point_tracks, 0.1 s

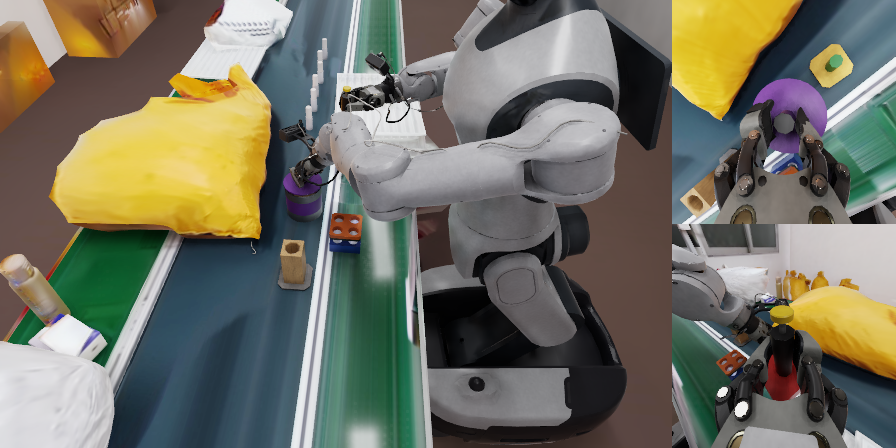R 24 -330 1175, -86 36 -37, -52 -62 59, 28. L -99 -135 1216, -48 32 82, 71 -40 57, 28. Camera 919, 0 -69 -73
0: (380.2, 94.1, 1.219)
1: (349.5, 109.0, 1.161)
2: (340.3, 101.1, 1.190)
10: (320.2, 158.3, 1.117)
11: (307.7, 174.3, 1.229)
12: (295.1, 179.9, 1.202)

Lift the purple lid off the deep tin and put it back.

0: (380.2, 94.0, 1.219)
1: (346.7, 106.6, 1.169)
2: (342.8, 103.3, 1.182)
10: (320.4, 160.4, 1.122)
11: (304.5, 177.6, 1.226)
12: (299.3, 180.0, 1.215)
